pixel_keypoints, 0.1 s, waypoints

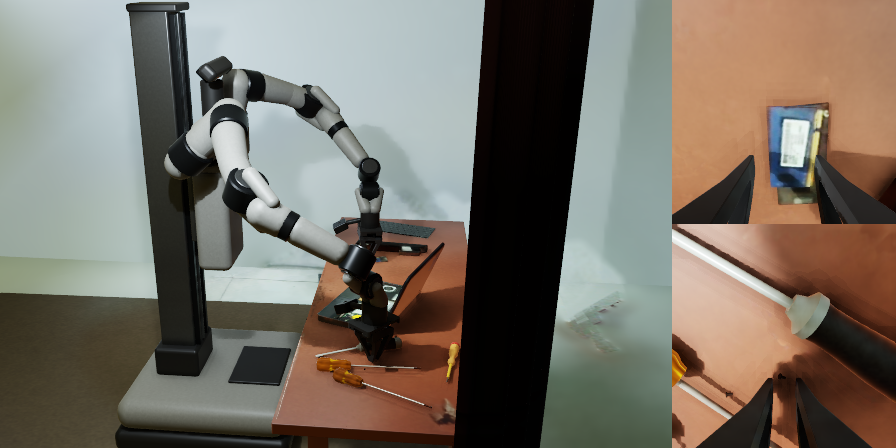R 84 295 1546, 0 94 34, 73 -23 65, 14. L 100 89 2078, 0 94 34, -6 -34 94, 38. Camera 823, 0 -94 -34

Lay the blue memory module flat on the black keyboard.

R539624500533699501542693498 L533491501531540504533554500
